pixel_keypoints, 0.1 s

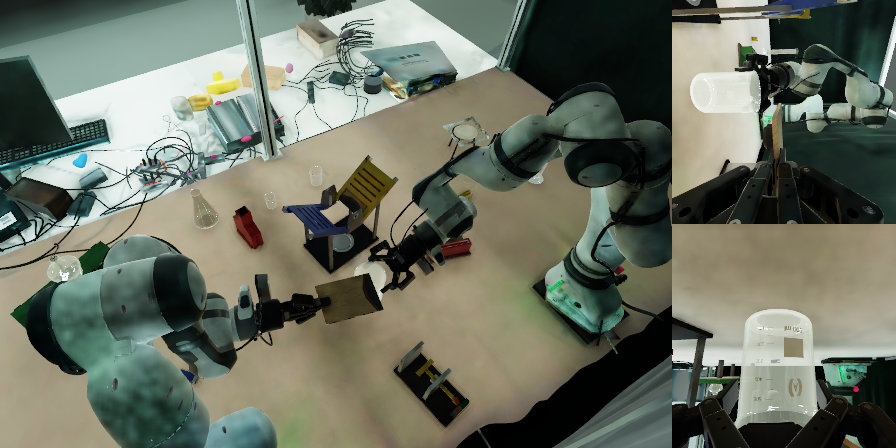R 104 162 1214, -78 62 5, 52 68 -52, 88. L -26 200 1068, 97 -19 15, 0 -60 -80, 6. Camera 1154, 0 -60 -80

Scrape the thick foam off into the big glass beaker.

R564553505520569508543615505 L444633500490615503490619497
